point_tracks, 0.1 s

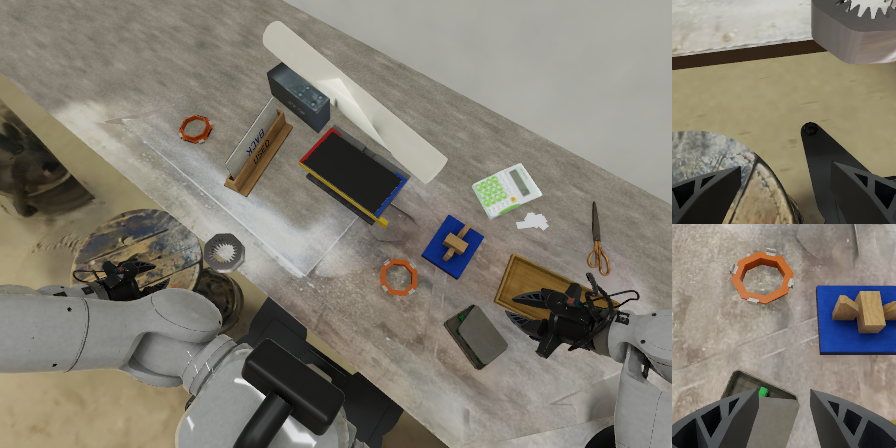R 363 171 734, -47 -4 88, 59 -76 28, 29. L -441 126 916, 33 -18 93, 74 66 -14, 58. Camera 954, 0 -34 -94
0: (582.7, 327.3, 0.628)
1: (513.2, 320.2, 0.727)
2: (524.4, 299.8, 0.741)
10: (115.4, 291.7, 0.805)
11: (168.8, 285.6, 0.911)
12: (147.7, 264.4, 0.922)

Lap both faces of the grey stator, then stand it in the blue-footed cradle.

0: (582.6, 327.3, 0.628)
1: (513.0, 320.4, 0.727)
2: (524.3, 299.7, 0.741)
10: (116.2, 304.3, 0.824)
11: (170.5, 291.9, 0.923)
12: (147.6, 278.1, 0.943)
